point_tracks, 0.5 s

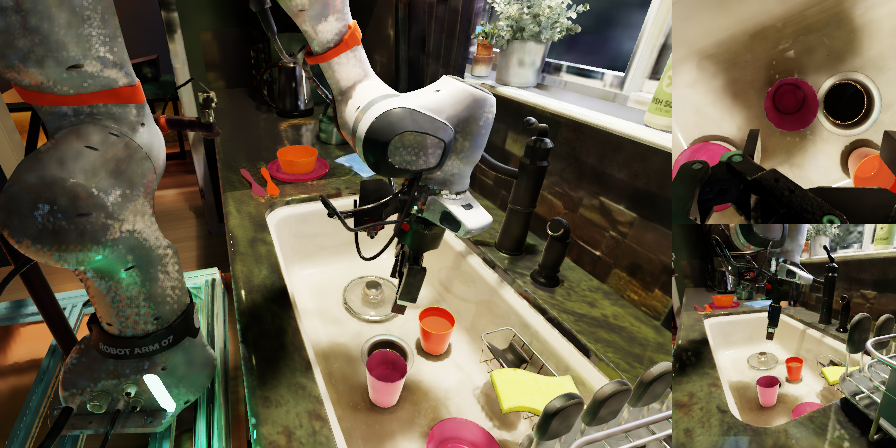R 102 120 639, -19 85 48, 11 -47 88, 88. Camera 454, 0 -85 -52
0: (417.3, 235.1, 0.581)
1: (397.2, 316.5, 0.591)
2: (395.3, 275.7, 0.686)

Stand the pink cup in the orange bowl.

0: (414.8, 276.8, 0.603)
1: (391.9, 352.8, 0.616)
2: (398.0, 309.7, 0.709)
